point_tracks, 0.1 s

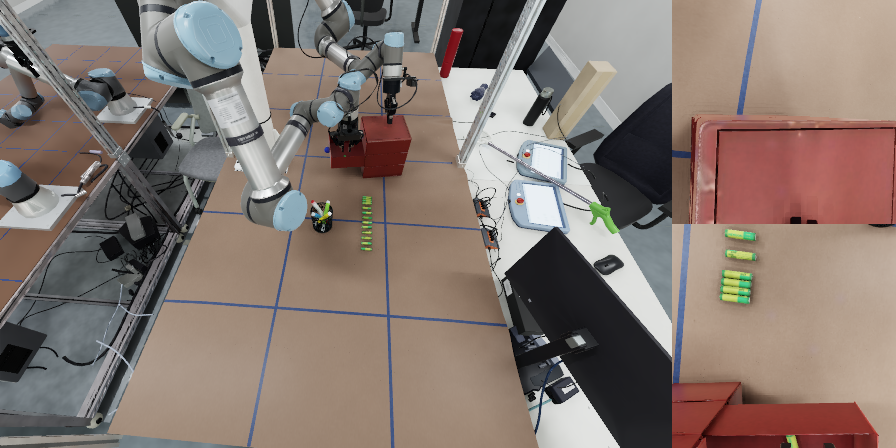R 44 -320 1226, 0 50 87, -100 5 -4, 26. L 238 -456 1273, 4 87 49, 9 49 -87, 8. Camera 1009, 0 -58 -82
0: (347.4, 126.4, 1.122)
1: (351.7, 148.5, 1.226)
2: (340.9, 149.0, 1.225)
10: (391.3, 91.2, 1.214)
11: (390.5, 121.5, 1.261)
12: (389.0, 120.4, 1.286)

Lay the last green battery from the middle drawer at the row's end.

0: (347.6, 123.4, 1.129)
1: (351.6, 145.5, 1.235)
2: (341.0, 146.5, 1.231)
10: (391.3, 91.2, 1.214)
11: (390.5, 121.5, 1.261)
12: (389.0, 120.4, 1.285)
